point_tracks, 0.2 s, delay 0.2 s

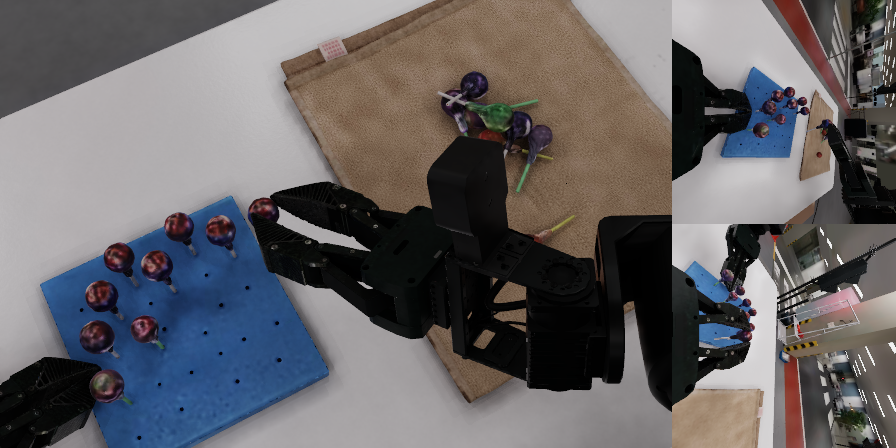R -53 -8 683, -80 -31 52, 58 -60 54, 24. L -215 133 727, 52 -29 81, 74 63 -25, 0. Camera 745, 0 -41 -91
0: (393.8, 262.6, 0.621)
1: (254.1, 230.4, 0.671)
2: (288.0, 198.1, 0.695)
10: (-31.3, 446.6, 0.630)
11: (96.6, 385.2, 0.725)
12: (81.3, 369.7, 0.730)

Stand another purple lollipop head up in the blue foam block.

0: (365.2, 289.5, 0.666)
1: (224.8, 266.4, 0.695)
2: (234.0, 246.5, 0.704)
10: (-27.3, 459.1, 0.640)
11: (97.8, 400.3, 0.736)
12: (82.8, 385.2, 0.741)
